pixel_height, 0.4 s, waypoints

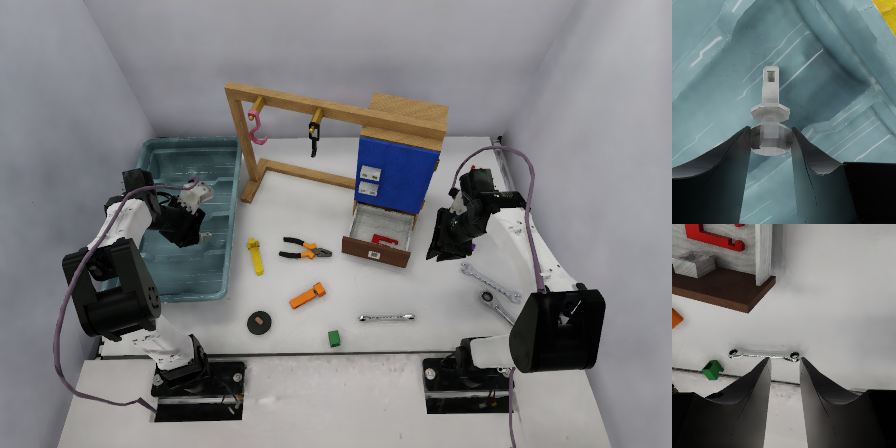R 243 802 418, -27 93 24, 94 31 -16, 24. L -361 855 497, 32 85 42, 78 2 -63, 34. Camera 942, 1 85 53, 100 -1 0

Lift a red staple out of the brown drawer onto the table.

R428250144520460492501 L197235073503505494467
